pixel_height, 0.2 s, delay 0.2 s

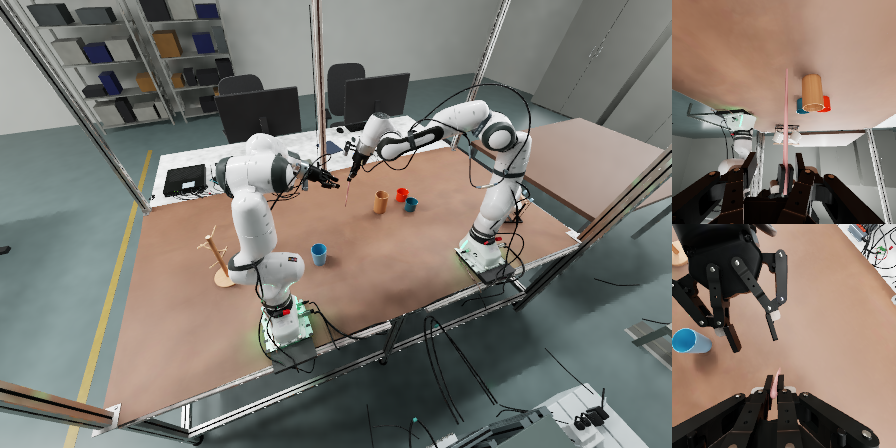R 70 759 1087, -35 94 5, 17 1 99, 8. L 6 774 1068, 87 49 10, -11 0 99, 50. Camera 1093, 0 71 71, 100 0 0

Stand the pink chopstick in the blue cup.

R350180336497498508492 L337184320500500501501
